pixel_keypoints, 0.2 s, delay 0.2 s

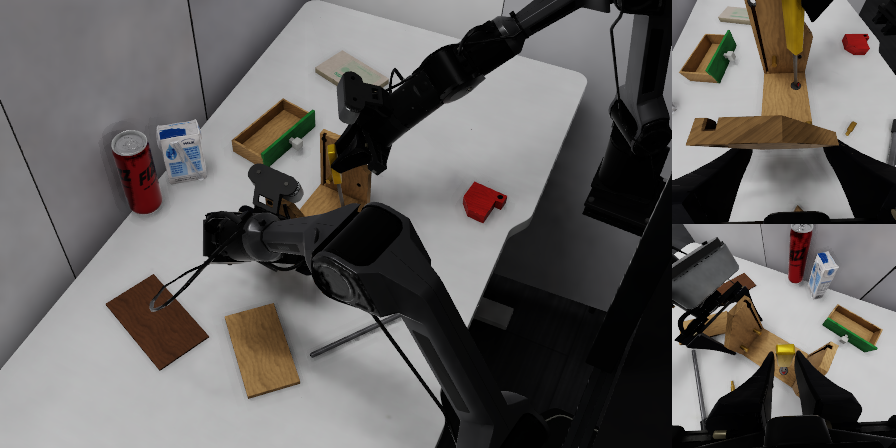R 5 -99 1220, -70 49 52, -4 -75 65, 21. L -65 24 1225, 34 3 94, 86 38 -33, 88. Camera 1023, 0 -64 -77

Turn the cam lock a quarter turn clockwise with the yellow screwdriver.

R561349486501408503505390495 L424521501487542501431503500
